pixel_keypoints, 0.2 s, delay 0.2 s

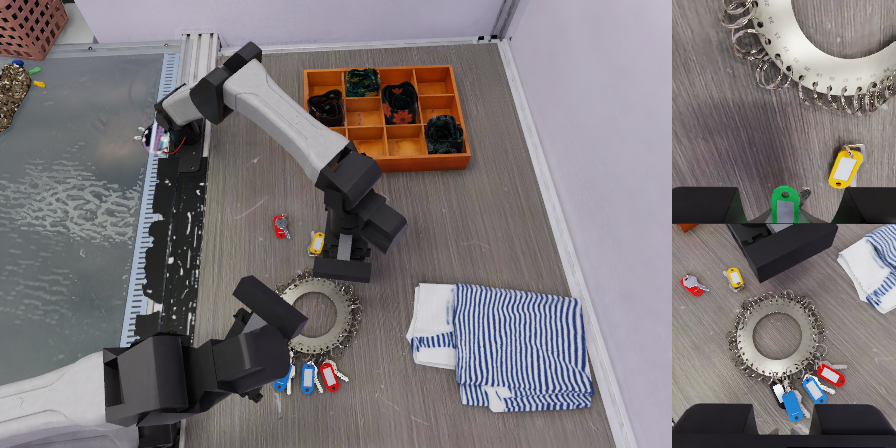R -107 204 674, 34 -2 94, 79 55 -27, 10. L 24 6 881, -1 44 90, -99 -11 4, 20. Camera 832, 0 -45 -89

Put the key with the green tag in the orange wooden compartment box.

R380751500419696501437717499 L514459502506504501516505502
